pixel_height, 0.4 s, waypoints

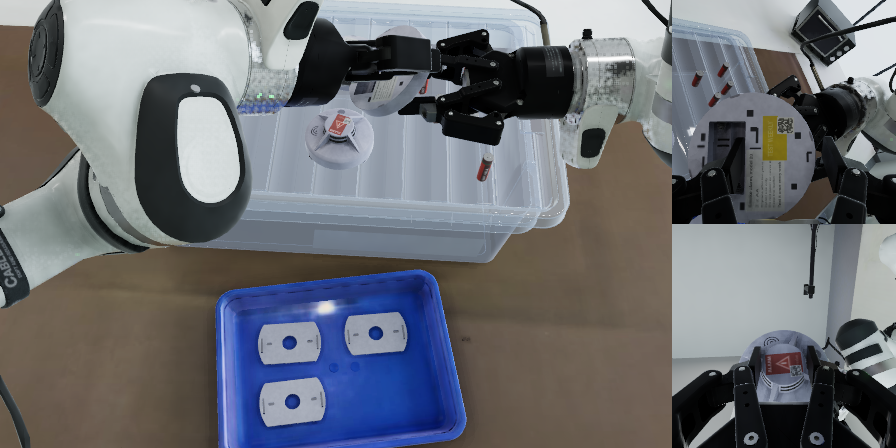R 69 510 457, -100 4 0, 0 -1 -100, 46. L 66 468 449, 74 51 45, 68 -60 -43, 66. Camera 910, -1 87 50, 100 1 0

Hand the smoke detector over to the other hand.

R409087402500500501460 L392053457501500499499
